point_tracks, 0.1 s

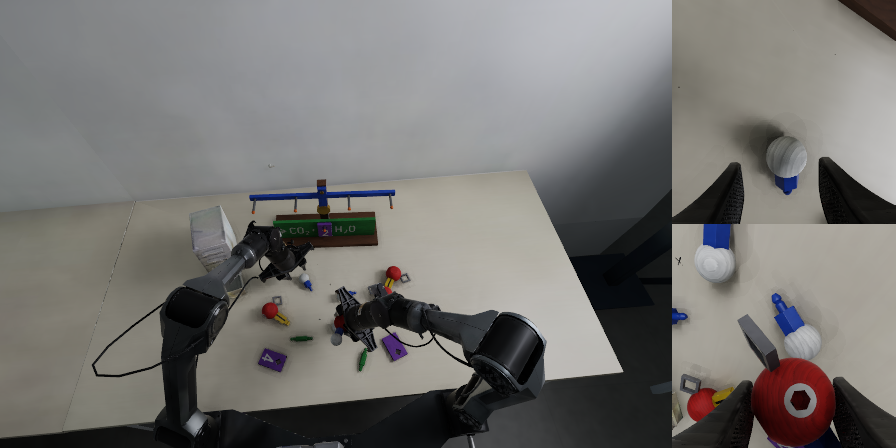R 21 253 918, -40 35 84, 48 87 -13, 45. L -117 135 1028, 25 46 85, 84 -55 5, 43. Camera 983, -3 -56 -83
0: (366.2, 315.9, 0.817)
1: (338.0, 310.7, 0.923)
2: (350.1, 333.6, 0.914)
10: (279.5, 254.7, 0.926)
11: (304.6, 264.8, 1.030)
12: (286.2, 276.8, 1.026)

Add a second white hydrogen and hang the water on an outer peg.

0: (366.2, 315.8, 0.817)
1: (342.2, 318.6, 0.920)
2: (345.9, 325.6, 0.917)
10: (279.8, 252.2, 0.925)
11: (306.5, 265.3, 1.023)
12: (287.7, 277.3, 1.020)
